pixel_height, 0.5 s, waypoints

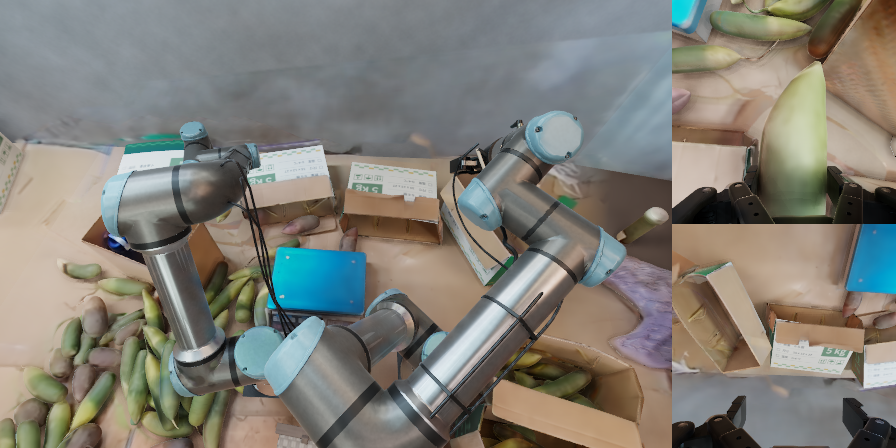R 320 643 525, 1 86 50, -100 0 2, 88. L -425 1074 755, 2 100 -9, -97 0 -24, 65. Camera 1272, -1 86 51, 100 1 0

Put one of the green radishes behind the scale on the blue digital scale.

L263224180500516500459
